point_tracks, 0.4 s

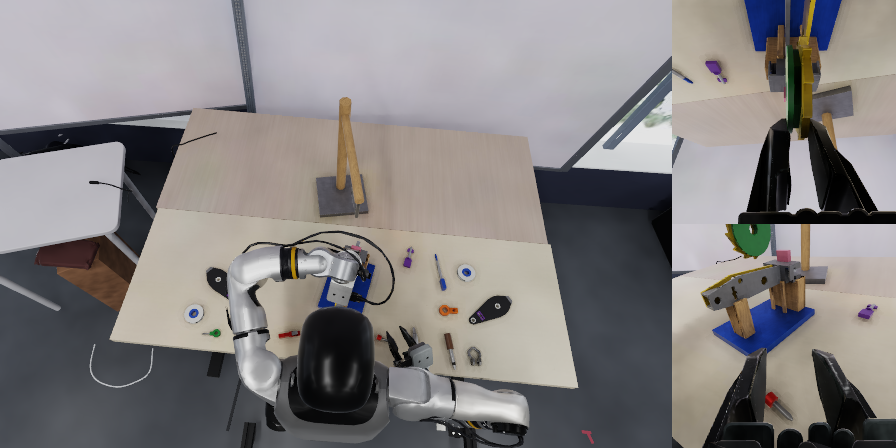R 145 266 949, -40 -70 59, 92 -28 29, 32. L 38 86 932, 15 0 99, -95 -28 14, 13. Camera 1041, 2 -49 -87
0: (421.8, 379.5, 0.878)
1: (386.1, 337.3, 0.942)
2: (404.8, 329.5, 0.957)
10: (345.9, 265.5, 0.813)
11: (345.4, 258.0, 0.934)
12: (358.6, 262.0, 0.930)

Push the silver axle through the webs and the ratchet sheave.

0: (434.3, 407.9, 0.863)
1: (408.3, 364.2, 0.962)
2: (428.7, 361.9, 0.966)
10: (346.8, 265.7, 0.818)
11: (347.3, 258.9, 0.939)
12: (355.3, 261.2, 0.936)
